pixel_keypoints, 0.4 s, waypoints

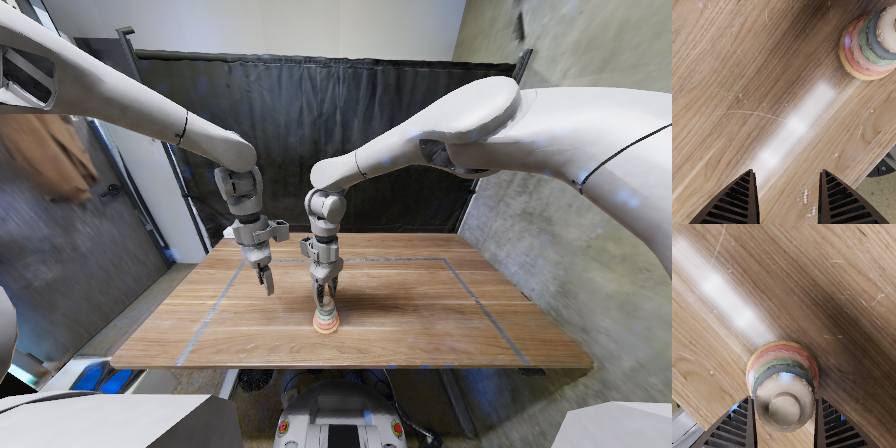R -33 245 620, -1 87 49, 67 -36 65, 48. L -219 194 592, -1 87 50, 65 38 -65, 49. Base. Camera 643, 1 -87 -49

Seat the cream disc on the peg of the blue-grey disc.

R493560479484613476501591487 L423547499435603494426581505 B500500500
